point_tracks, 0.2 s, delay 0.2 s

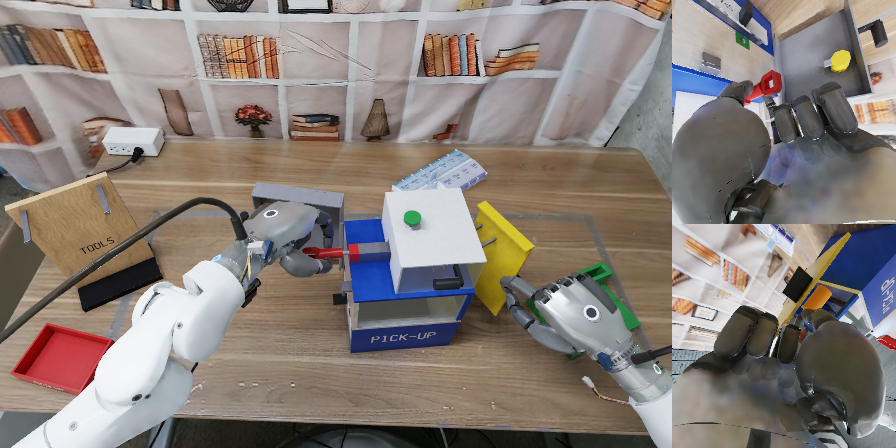R 271 111 690, -41 -19 89, 17 95 28, 0, tips -44 -154 229, -45 -159 230, -21 -135 138, -1 -137 134, 13 -143 127. L -12 48 692, 42 44 79, -9 -85 52, 14, tips -60 154 215, -60 177 215, -33 154 123, -15 157 118, 1 164 112. Camera 789, 0 -63 -78
0: (571.4, 322.3, 0.583)
1: (503.9, 287.2, 0.687)
2: (504.6, 298.4, 0.693)
3: (-0.044, -0.154, 0.229)
4: (-0.045, -0.159, 0.230)
5: (-0.021, -0.135, 0.138)
6: (-0.001, -0.137, 0.134)
7: (0.013, -0.143, 0.127)
10: (291.2, 220.8, 0.597)
11: (328.0, 244.6, 0.701)
12: (329.6, 263.0, 0.684)
13: (-0.060, 0.154, 0.215)
14: (-0.060, 0.177, 0.215)
15: (-0.033, 0.154, 0.123)
16: (-0.015, 0.157, 0.118)
17: (0.001, 0.164, 0.112)

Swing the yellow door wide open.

0: (567.0, 300.9, 0.623)
1: (503.6, 270.8, 0.726)
2: (504.3, 281.5, 0.732)
10: (253.7, 221.9, 0.596)
11: (296.2, 249.0, 0.697)
12: (296.7, 260.0, 0.686)
13: (-0.060, 0.153, 0.215)
